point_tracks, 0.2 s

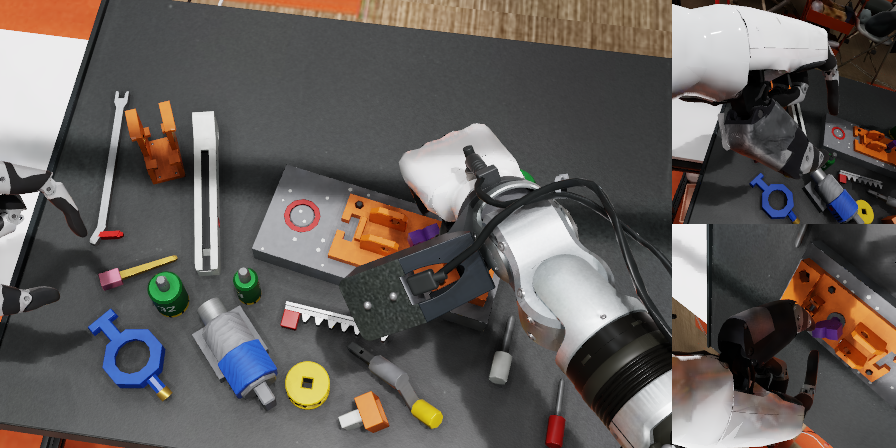R 85 0 742, 3 41 91, -39 -84 39, 26, tips 11 84 182, 0 125 182, -11 82 116, -28 85 117, -46 87 119. L -193 25 590, 75 38 54, -36 92 -16, 40, tips 6 -73 186, -4 -131 182, -16 -84 118, -33 -83 117, -51 -87 118. Camera 765, 0 -41 -91
0: (443.9, 159.4, 0.632)
1: (443.5, 245.7, 0.733)
2: (421.3, 202.6, 0.751)
3: (0.011, 0.084, 0.182)
4: (0.000, 0.125, 0.182)
5: (-0.011, 0.082, 0.116)
6: (-0.028, 0.085, 0.117)
7: (-0.046, 0.087, 0.119)
10: (-114.3, 191.1, 0.525)
11: (45.2, 299.5, 0.585)
12: (79.8, 220.9, 0.594)
13: (0.006, -0.073, 0.186)
14: (-0.004, -0.131, 0.182)
15: (-0.016, -0.084, 0.118)
16: (-0.033, -0.083, 0.117)
17: (-0.051, -0.087, 0.118)

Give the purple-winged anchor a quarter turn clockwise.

0: (442.1, 161.1, 0.634)
1: (440.5, 252.9, 0.732)
2: (414.5, 201.5, 0.753)
3: (0.011, 0.085, 0.182)
4: (0.000, 0.124, 0.182)
10: (-114.2, 191.3, 0.525)
11: (45.6, 298.9, 0.585)
12: (79.6, 221.5, 0.594)
14: (-0.004, -0.132, 0.182)
